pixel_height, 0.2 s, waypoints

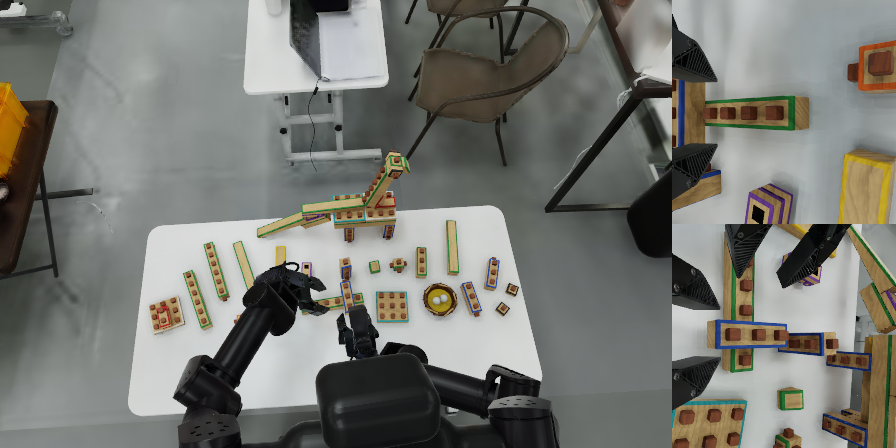R 28 1383 390, -13 71 69, 98 1 18, 44. L -55 1389 445, 50 86 8, -17 1 99, 57. Camera 1464, -1 89 45, 100 1 0

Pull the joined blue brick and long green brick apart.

R354321071497501497499 L321300071498499503501
